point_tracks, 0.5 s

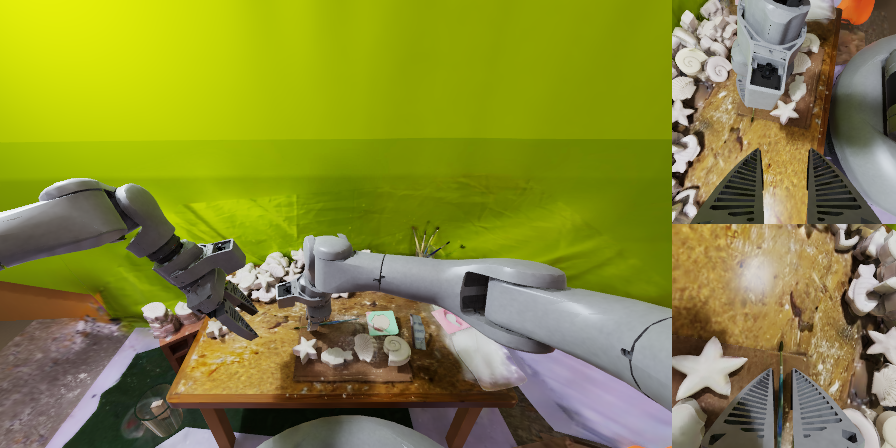R -73 281 776, -15 67 72, -19 -74 65, 23. L -192 222 614, 43 72 55, 25 49 -84, 60. Base. Camera 661, -1 -86 -51
0: (314.3, 302.8, 0.689)
1: (311.3, 329.6, 0.762)
2: (309.4, 315.0, 0.789)
10: (215.8, 291.2, 0.548)
11: (251.1, 337.0, 0.580)
12: (251.6, 308.8, 0.647)
base: (0.000, 0.000, 0.000)

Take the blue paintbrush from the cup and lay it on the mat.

0: (316.0, 289.0, 0.652)
1: (312.8, 319.1, 0.724)
2: (310.5, 303.6, 0.753)
10: (215.7, 291.2, 0.548)
11: (251.0, 337.3, 0.579)
12: (251.7, 308.6, 0.648)
